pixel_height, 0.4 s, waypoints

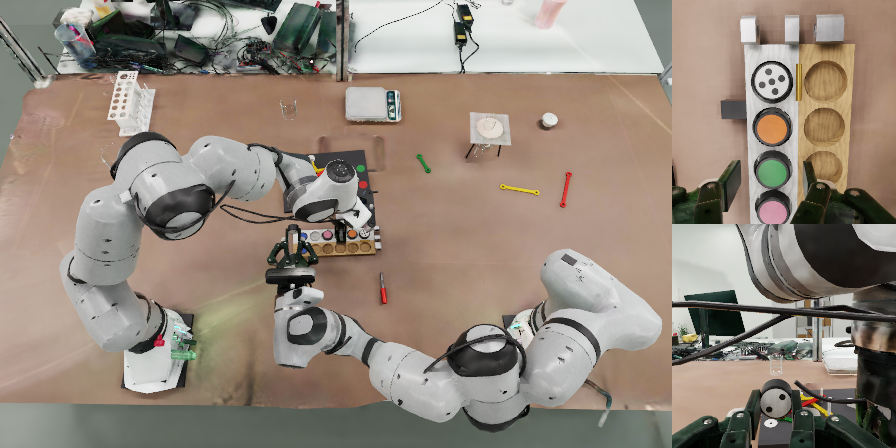R -120 1117 538, -3 -1 100, 100 0 3, 29. L 8 1255 607, -1 100 0, 5 0 -100, 55. Camera 1286, 0 89 45, 100 0 0

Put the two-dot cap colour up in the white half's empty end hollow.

R293259170500500500471 L340227070498500500501
